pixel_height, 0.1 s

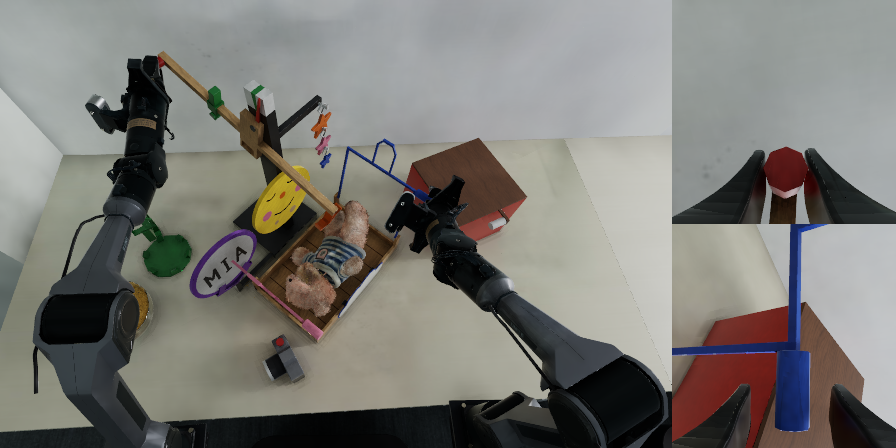R 200 668 424, 5 56 83, 40 -77 49, 40. L -329 494 597, -9 -12 99, 13 -99 -11, 18. Camera 895, 2 88 48, 100 -2 0

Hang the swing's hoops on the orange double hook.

R426198227500499501499 L152068401500500500482
